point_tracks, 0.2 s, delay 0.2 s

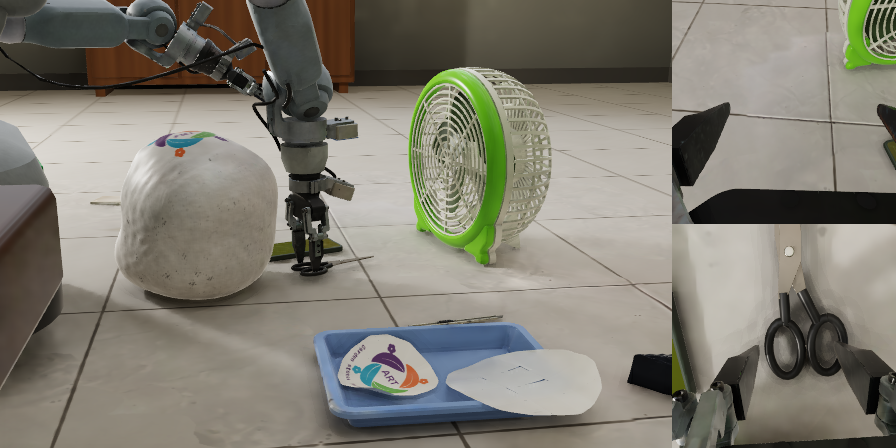R -47 67 1329, 1 97 26, 46 22 -86, 57. L -118 -242 1619, 81 50 31, 21 24 -95, 101. Camera 424, 0 -97 -26
0: (306.0, 194.0, 1.298)
1: (298.1, 257.9, 1.362)
2: (318.0, 270.3, 1.296)
10: (227.8, 72.5, 1.581)
11: (282.4, 108.5, 1.561)
12: (273.8, 102.4, 1.676)

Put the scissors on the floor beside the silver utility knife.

0: (315.6, 169.4, 1.255)
1: (309.0, 237.3, 1.314)
2: (326.5, 247.1, 1.259)
